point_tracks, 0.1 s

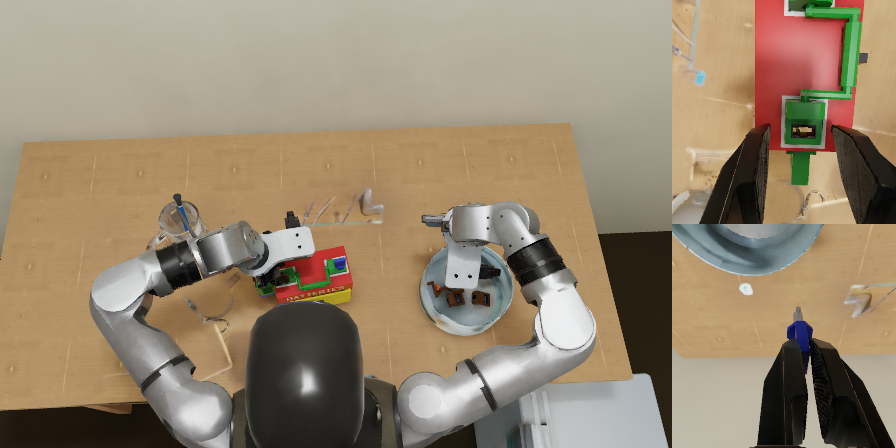R 193 12 910, 3 6 100, -100 -4 4, 6. L -87 78 952, 31 29 90, 24 90 -37, 35. Camera 1046, 1 -39 -92
0: (468.8, 226.9, 0.790)
1: (461.6, 231.5, 0.909)
2: (445.8, 230.9, 0.910)
10: (253.7, 252.5, 0.844)
11: (288.4, 284.8, 0.942)
12: (281.7, 254.8, 0.963)

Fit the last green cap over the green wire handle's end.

0: (416.7, 232.0, 0.783)
1: (412.2, 239.9, 0.902)
2: (399.9, 240.2, 0.902)
10: (230.0, 255.2, 0.824)
11: (267.5, 290.1, 0.920)
12: (262.6, 258.5, 0.942)
